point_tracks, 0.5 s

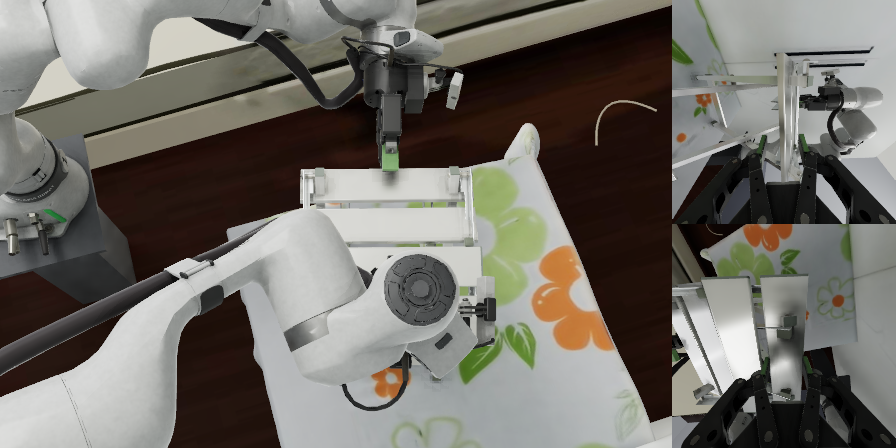R 78 124 1090, 0 18 98, 0 98 -18, 55. L 79 -77 1192, -1 96 -28, -1 -28 -96, 54. Camera 1439, 0 -29 -96
0: (400.9, 309.3, 0.972)
1: (393.5, 288.5, 1.097)
2: (394.2, 344.8, 1.083)
10: (388.5, 97.3, 1.226)
11: (390.7, 162.9, 1.156)
12: (388.0, 180.2, 1.227)

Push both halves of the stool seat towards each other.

0: (400.9, 309.3, 0.972)
1: (393.9, 303.1, 1.093)
2: (394.2, 330.0, 1.086)
10: (386.9, 91.8, 1.191)
11: (389.7, 160.3, 1.126)
12: (386.8, 176.0, 1.187)
